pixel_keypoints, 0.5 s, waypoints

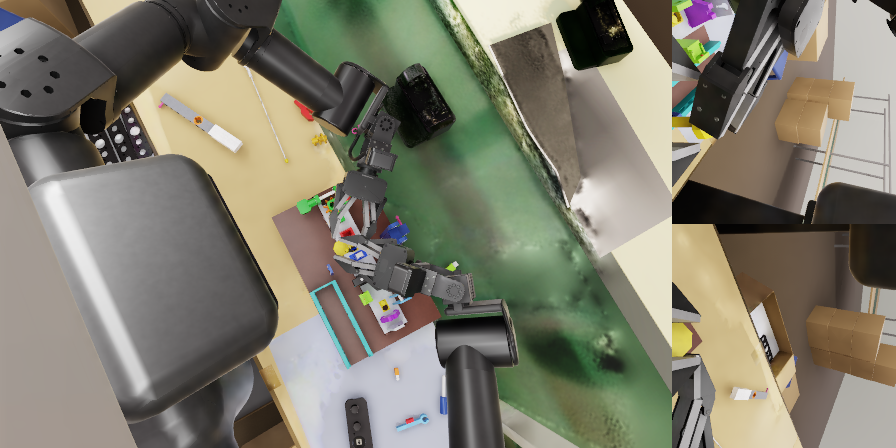R 17 49 747, -87 -28 41, 28 -96 -6, 27. L 24 23 770, -29 96 6, -96 -28 -9, 47. Camera 973, 0 -18 -98

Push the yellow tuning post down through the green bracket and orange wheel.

R544548542497502555509483561 L464336514458431558487422565
